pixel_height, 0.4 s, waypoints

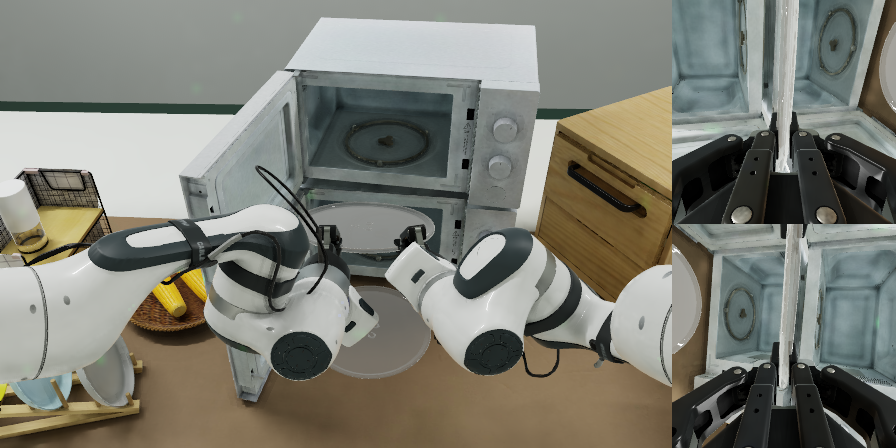R 83 659 782, -23 29 93, -2 -95 30, 10. L -29 656 786, 11 30 95, 1 95 -31, 10. Camera 967, -3 61 79, 100 4 0

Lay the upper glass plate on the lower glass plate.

R399314147497503500490 L340313149498503498490
